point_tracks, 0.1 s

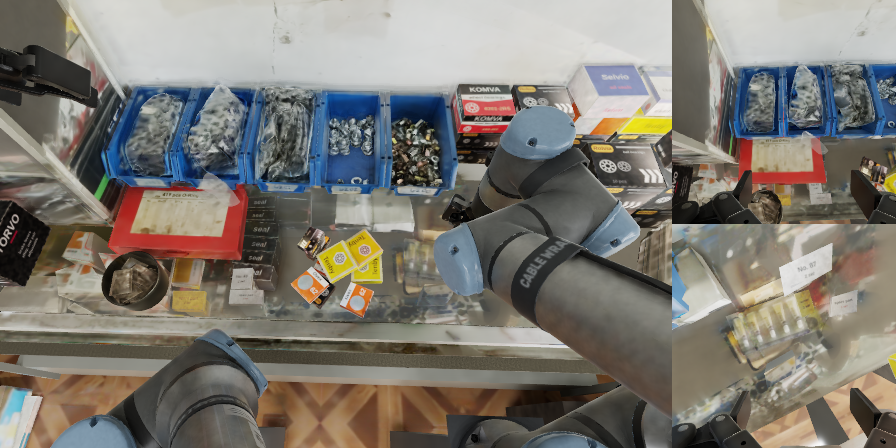R 276 29 726, 9 46 88, 89 37 -28, 88. L -318 -144 425, 5 -1 100, 100 5 -5, 88. Camera 734, -1 -48 -88
0: (495.0, 208.2, 0.620)
1: (450.5, 228.5, 0.741)
2: (505.2, 249.4, 0.711)
10: (-59.0, 49.7, 0.305)
11: (103.2, 99.8, 0.422)
12: (12.9, 96.4, 0.427)

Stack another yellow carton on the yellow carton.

0: (442.6, 204.0, 0.620)
1: (411.0, 219.3, 0.746)
2: (459.0, 248.1, 0.708)
